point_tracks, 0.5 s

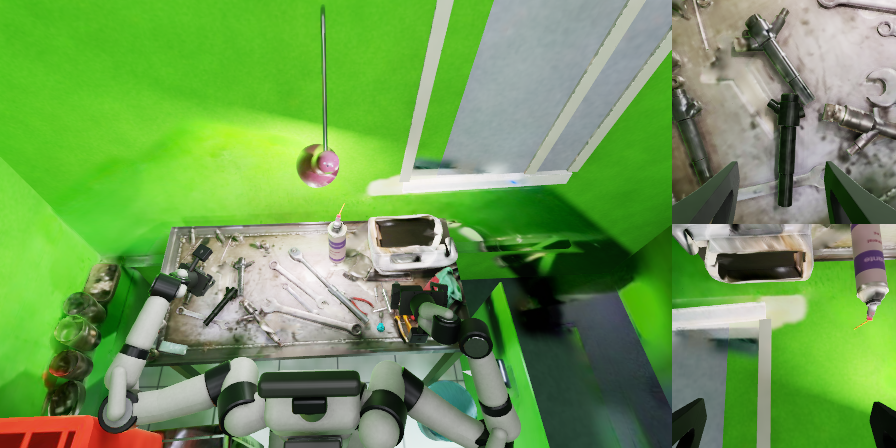R 201 159 1004, -2 -32 95, -100 -1 -2, 89. L -410 175 1234, 23 13 96, 87 42 -26, 47. Camera 1337, 0 -56 -83
0: (424.9, 310.6, 0.890)
1: (435.0, 285.9, 1.005)
2: (392.8, 285.5, 1.002)
10: (183.4, 279.7, 1.118)
11: (214.8, 284.1, 1.225)
12: (198.2, 274.3, 1.243)

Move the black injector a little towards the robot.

10: (194.6, 296.8, 1.213)
11: (223.0, 301.9, 1.318)
12: (207.5, 291.8, 1.338)
